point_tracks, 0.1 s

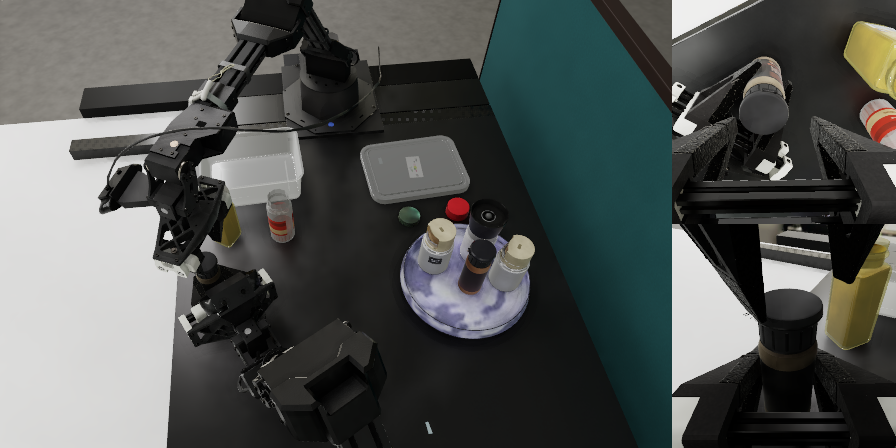R -212 87 886, -57 -58 58, 82 -47 33, 34. L -204 45 832, 1 57 82, 30 -79 54, 58. Camera 815, 0 -59 -81
0: (242.6, 326.1, 0.817)
1: (194.0, 284.4, 0.877)
2: (223.3, 267.9, 0.895)
10: (186.9, 207.5, 0.733)
11: (216.1, 233.1, 0.853)
12: (194.7, 274.0, 0.811)

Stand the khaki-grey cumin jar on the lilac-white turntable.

0: (242.5, 326.1, 0.817)
1: (196.7, 282.9, 0.879)
2: (220.6, 269.4, 0.894)
10: (183.7, 198.9, 0.717)
11: (212.8, 227.5, 0.837)
12: (189.9, 268.8, 0.793)
